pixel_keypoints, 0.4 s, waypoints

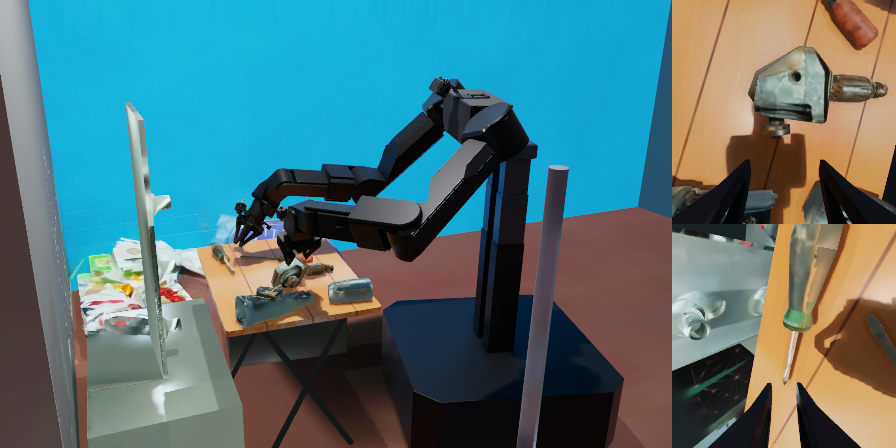R -288 53 2010, -53 85 -6, 62 43 66, 19. L -105 92 1816, -13 70 70, 83 -31 47, 52. Camera 817, 0 -94 -34

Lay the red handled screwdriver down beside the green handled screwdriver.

R433457516410506516420512523 L467503508473542509449557505
